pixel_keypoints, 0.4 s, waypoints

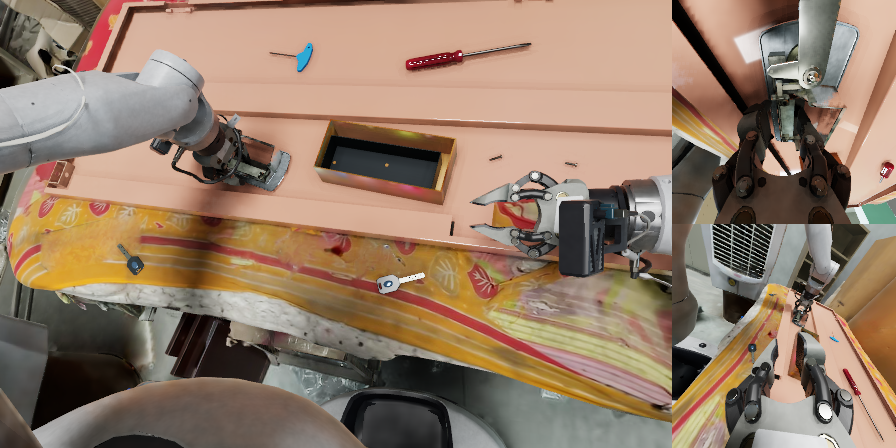R 167 -11 535, -95 0 31, -3 -100 -9, 24. L -182 -106 850, 21 28 94, 42 -89 17, 32. Camera 732, -29 -33 -90

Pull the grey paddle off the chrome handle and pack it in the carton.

R754485500641510500641461501 L373373500406409497401423504
